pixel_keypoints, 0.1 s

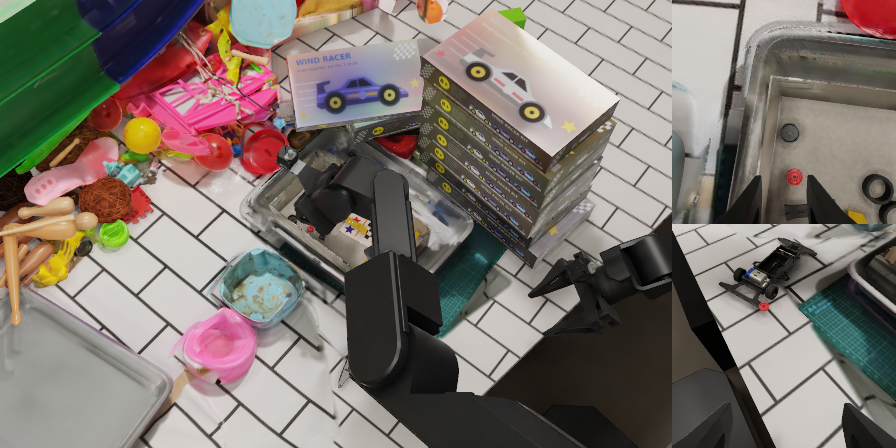R 303 129 1135, -80 44 40, -21 -84 50, 59. L -48 -19 1268, -44 22 87, 54 -71 46, 24. Camera 1151, 0 -51 -86

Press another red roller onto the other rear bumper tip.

R784581500716670499696594501 L504455505480467506464498504
